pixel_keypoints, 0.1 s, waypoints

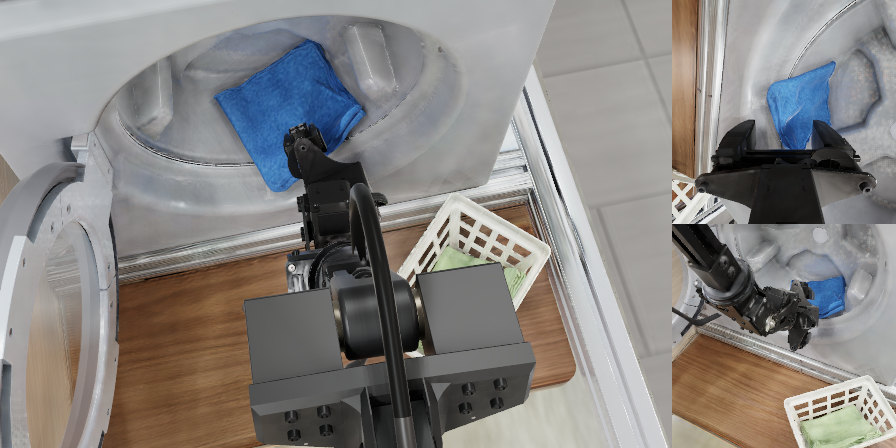R -15 -47 753, -12 -49 87, -36 -79 -49, 50. Camera 811, 0 -38 -92

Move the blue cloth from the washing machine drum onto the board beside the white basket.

R494518504494459503463353503
